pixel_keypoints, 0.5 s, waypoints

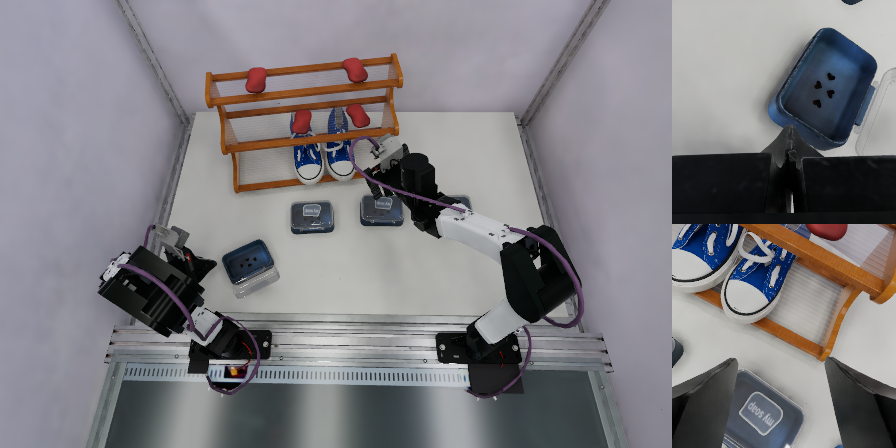R 116 -140 969, -43 -59 68, 83 -56 4, 75. L -324 100 966, 58 -43 69, 82 27 -51, 0. Camera 960, -1 -47 -88

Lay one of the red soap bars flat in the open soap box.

R563411496528379493560366501
